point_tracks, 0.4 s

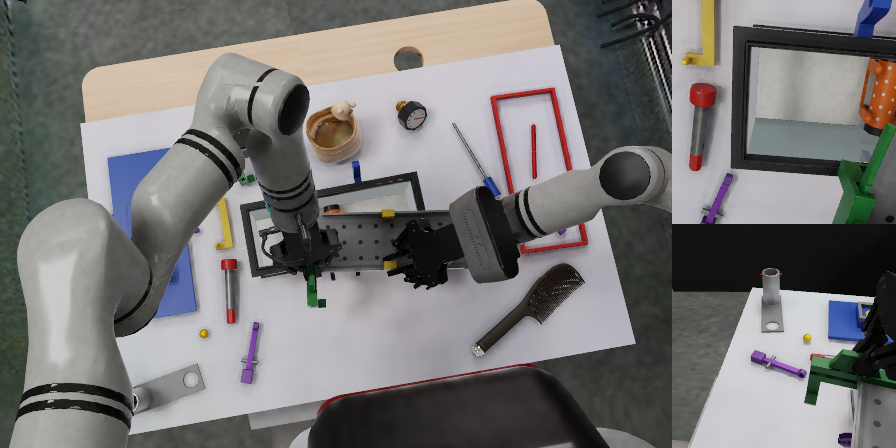R 80 53 841, -68 32 66, -30 -94 14, 14. L -33 59 834, 10 54 84, 96 -27 6, 11. Camera 984, 0 -18 -98
0: (470.4, 236.2, 0.762)
1: (400.3, 276.2, 0.839)
2: (392.1, 251.5, 0.843)
10: (296.8, 219.4, 0.734)
11: (322.1, 265.8, 0.835)
12: (299.8, 272.3, 0.833)

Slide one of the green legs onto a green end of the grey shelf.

0: (472.1, 245.8, 0.762)
1: (402.0, 283.3, 0.840)
2: (396.7, 269.1, 0.843)
10: (294.8, 205.9, 0.736)
11: (316.6, 253.0, 0.838)
12: (302.1, 257.3, 0.837)
